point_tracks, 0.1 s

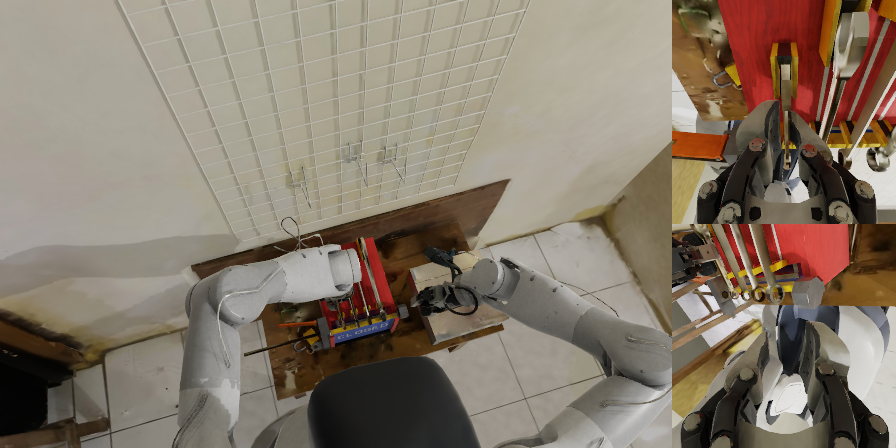R 203 201 1253, -59 31 74, 81 28 52, 26. L 2 202 1337, 0 41 91, 97 -24 10, 6. Camera 1481, -1 -41 -91
0: (453.7, 294.3, 1.164)
1: (410.2, 302.5, 1.241)
2: (423.6, 306.2, 1.265)
10: (336.6, 286.3, 1.228)
11: (341.5, 298.4, 1.339)
12: (332.0, 300.9, 1.336)

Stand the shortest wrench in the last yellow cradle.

0: (453.6, 294.2, 1.164)
1: (410.4, 302.5, 1.241)
2: (423.4, 306.1, 1.265)
10: (337.0, 287.5, 1.229)
11: (340.6, 299.9, 1.339)
12: (333.4, 301.8, 1.337)
